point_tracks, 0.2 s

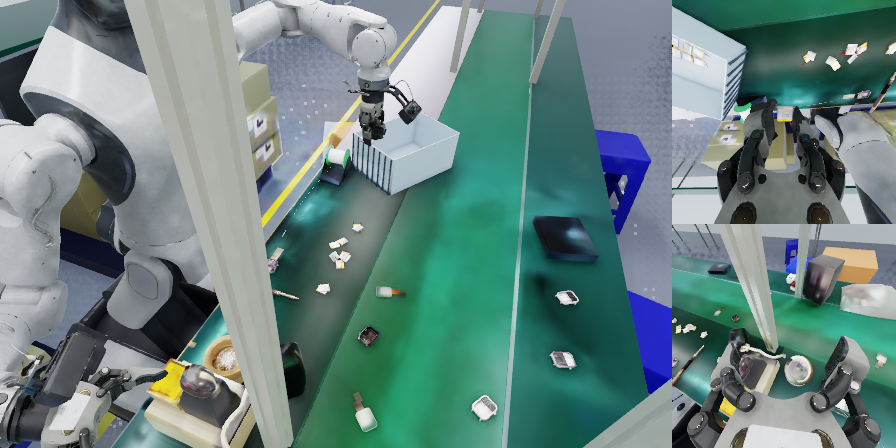R -228 252 486, 96 19 20, 1 69 -72, 121. L 94 -232 1054, 2 74 67, -46 60 -65, 20. Camera 803, 0 -74 -67
0: (49.1, 415.1, 0.462)
1: (171.3, 370.0, 0.537)
2: (134.3, 490.3, 0.435)
10: (372.3, 96.6, 0.974)
11: (367.3, 142.3, 1.041)
12: (373.2, 135.7, 1.067)

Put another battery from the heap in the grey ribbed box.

10: (378.4, 92.3, 1.000)
11: (374.9, 135.6, 1.074)
12: (377.1, 132.3, 1.087)
